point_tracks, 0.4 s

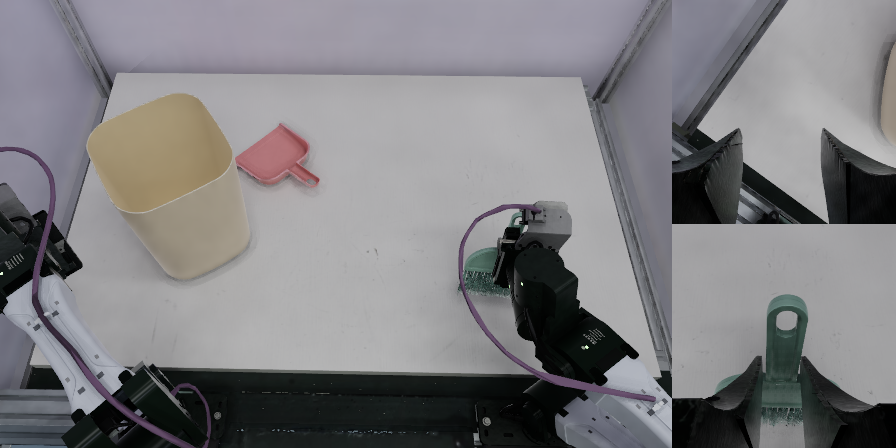R 280 30 872, 9 -68 73, 100 6 -6, 24. L -454 69 866, -40 -12 91, 80 -52 28, 55. Camera 956, -1 -50 -87
0: (524.2, 301.8, 0.785)
1: (497.8, 241.8, 0.874)
2: (525.8, 243.6, 0.871)
10: (43.1, 284.6, 0.758)
11: (71.8, 254.7, 0.877)
12: (26.5, 280.7, 0.856)

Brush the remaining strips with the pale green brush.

0: (532.8, 211.7, 0.854)
1: (511.8, 159.7, 0.933)
2: (523.6, 159.8, 0.932)
10: (43.2, 284.6, 0.758)
11: (71.8, 254.6, 0.877)
12: (26.6, 280.6, 0.856)
